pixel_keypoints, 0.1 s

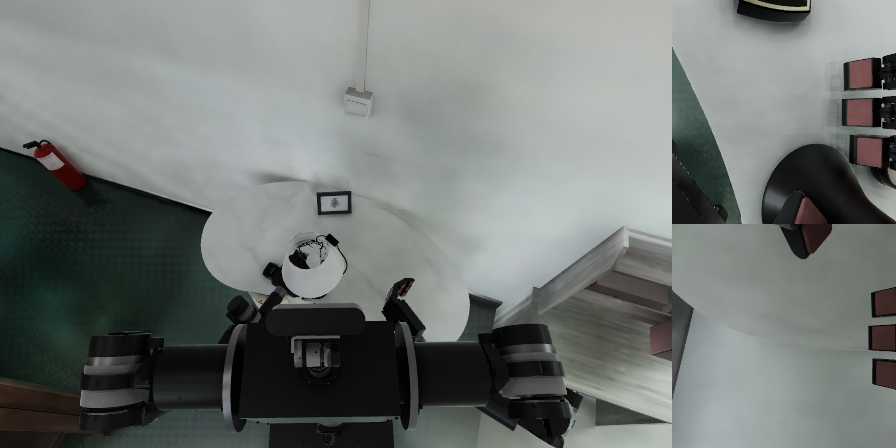R 297 330 1490, -17 13 98, 10 -98 15, 82, tips -31 89 164, -3 175 199, -9 199 174, -7 219 145. L -113 241 1601, 88 22 42, 19 64 -74, 62, tips -27 -97 158, -14 -160 171, -26 -184 149, -27 -201 120. Camera 1552, -1 -48 -88

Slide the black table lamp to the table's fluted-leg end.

R581637504568652503568616503t501501499i491491492m491491493r491491493 L454587494482602498479583492t500500500i500500500m499499501r500500500
